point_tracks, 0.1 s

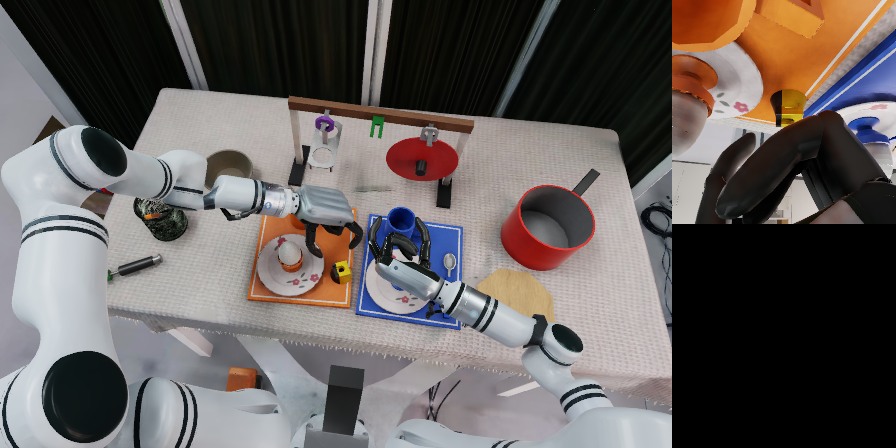R 110 -3 742, 5 -73 68, -100 -1 6, 56, tips -26 92 124, -40 138 137, -37 79 86, -44 88 62, -63 86 55. L -2 49 834, 17 89 43, 96 -25 14, 53, tips 7 88 123, 25 132 144, 24 83 82, 40 84 70, 57 81 61. Camera 834, 0 -47 -88
0: (404.1, 278.8, 0.661)
1: (422.2, 222.3, 0.740)
2: (378.0, 221.8, 0.745)
3: (-0.026, 0.092, 0.124)
4: (-0.040, 0.138, 0.137)
5: (-0.037, 0.079, 0.086)
6: (-0.044, 0.088, 0.062)
7: (-0.063, 0.086, 0.055)
10: (323.4, 192.6, 0.782)
11: (352.8, 244.5, 0.839)
12: (316.6, 254.4, 0.828)
13: (0.007, 0.088, 0.123)
14: (0.025, 0.132, 0.144)
15: (0.024, 0.083, 0.082)
16: (0.040, 0.084, 0.070)
17: (0.057, 0.081, 0.061)

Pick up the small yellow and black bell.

0: (407.0, 285.6, 0.660)
1: (426.5, 227.4, 0.739)
2: (377.8, 227.1, 0.743)
3: (-0.026, 0.093, 0.124)
4: (-0.040, 0.137, 0.137)
10: (325.4, 196.3, 0.787)
11: (356.1, 247.4, 0.843)
12: (317.0, 258.0, 0.833)
14: (0.025, 0.131, 0.144)
